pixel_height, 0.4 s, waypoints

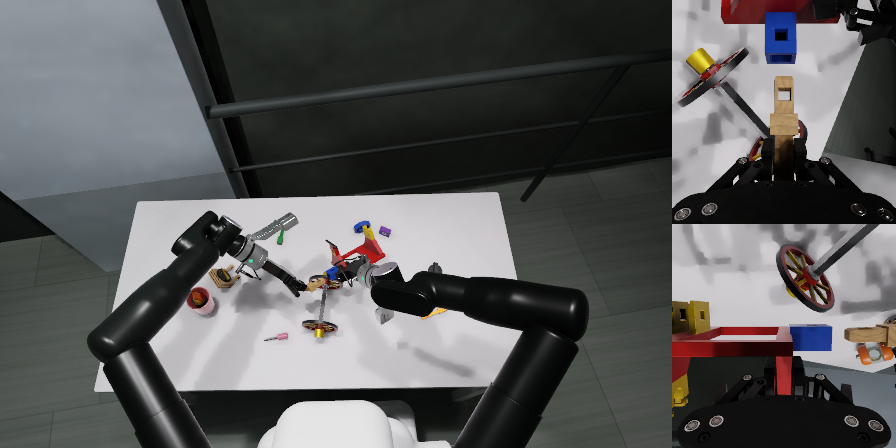R 24 1081 430, -37 80 47, -84 -7 -54, 12. L -96 1097 385, 68 69 -22, 45 -64 -62, 14. Camera 1277, 0 89 46, 100 0 0

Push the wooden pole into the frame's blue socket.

R346267196500500500488 L303283179501500501486
